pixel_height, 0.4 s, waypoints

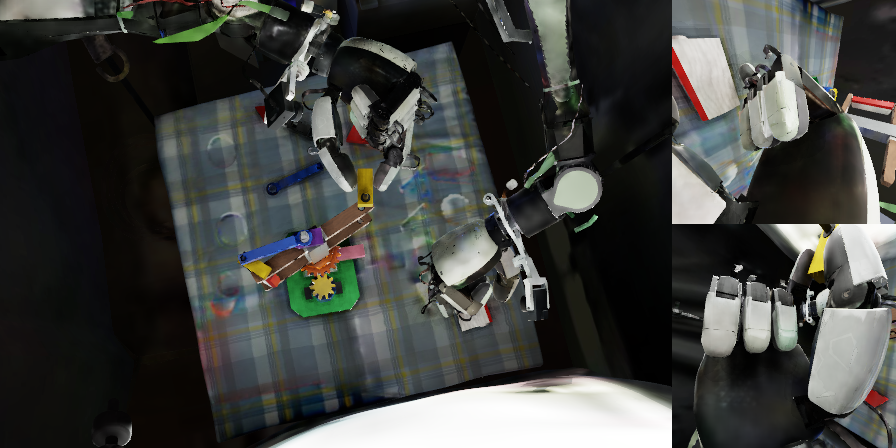R 31 761 200, 1 48 -88, -100 2 0, 14, tips 39 94 70, 40 53 75, 22 77 8, 37 76 -6, 51 75 -20. L 199 1074 101, 5 98 -17, -96 0 -30, 61, tips 43 -114 70, 41 -27 72, 27 -70 9, 41 -69 -5, 55 -66 -17. Camera 1104, 0 98 20, 100 0 0

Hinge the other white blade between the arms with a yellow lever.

R365181343500500500486t500500500i500499500 L470302022499501500507t500500500i500499500
